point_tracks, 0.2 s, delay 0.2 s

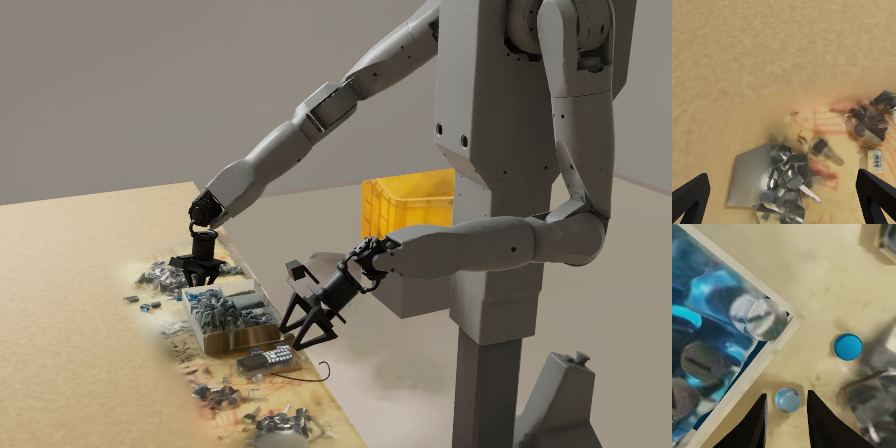R -354 177 2018, -12 98 15, -85 -18 49, 25. L -81 206 1439, -72 68 -10, -30 -19 93, 89. Base. Head 0 57. Camera 874, 0 -94 -34
0: (203.5, 247.2, 2.000)
1: (206.0, 294.4, 2.007)
2: (192.7, 290.6, 2.029)
10: (339.0, 290.8, 1.451)
11: (284.8, 326.4, 1.490)
12: (299.6, 345.5, 1.388)
base: (0.000, 0.000, 0.000)
head: (0.000, 0.994)

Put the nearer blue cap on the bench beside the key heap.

0: (203.3, 249.0, 1.999)
1: (206.1, 296.2, 2.007)
2: (192.7, 292.4, 2.029)
10: (339.0, 290.7, 1.451)
11: (284.8, 326.4, 1.490)
12: (299.7, 345.4, 1.388)
